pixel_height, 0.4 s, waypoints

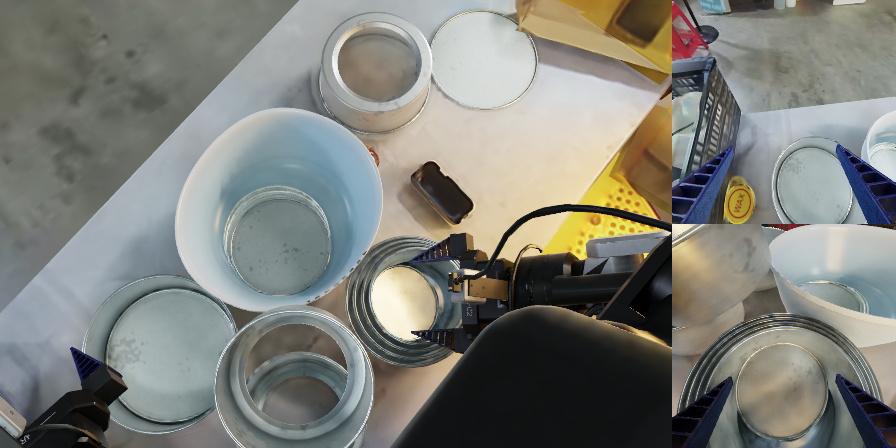R 118 996 127, -86 52 0, 0 0 100, 103. L -333 779 -1, -54 57 62, 74 -3 67, 103. Camera 1087, 0 97 23, 100 0 0

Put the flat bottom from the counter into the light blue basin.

R446292137500500500501
